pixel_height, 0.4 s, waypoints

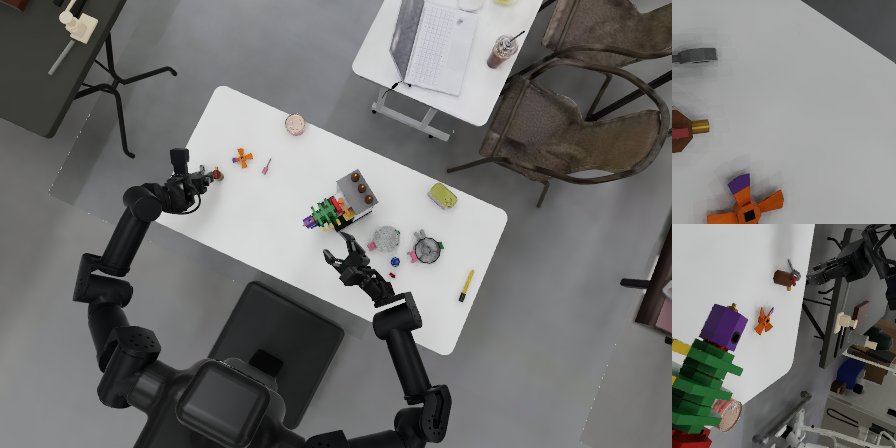R -6 1162 55, -63 35 69, 63 -30 72, 68. L -452 1286 291, 9 87 48, 100 -8 -4, 34. Camera 1383, 0 100 10, 100 0 0

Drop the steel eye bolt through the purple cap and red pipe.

R341243213479489530501 L197170072501475509499
